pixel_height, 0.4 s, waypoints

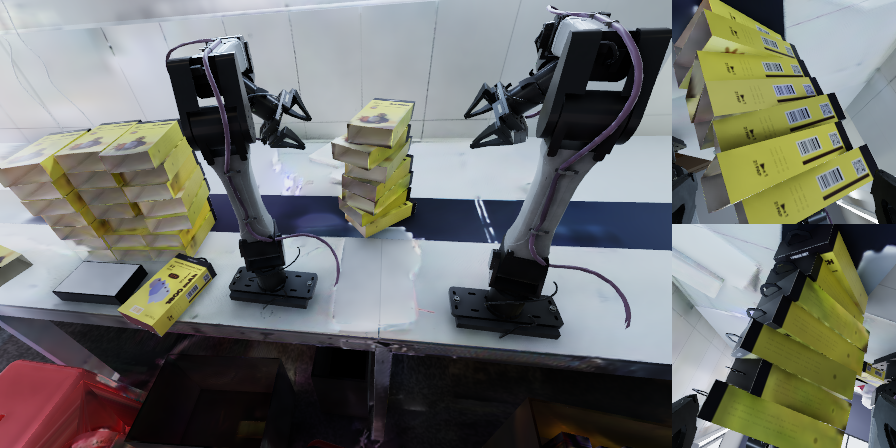R 295 301 663, -66 68 32, -9 35 -93, 90. L -103 298 712, 72 67 16, 14 -37 92, 90. Camera 572, -5 65 76, 100 8 0

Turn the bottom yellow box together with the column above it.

R471129271496500505500 L304132274494499496500
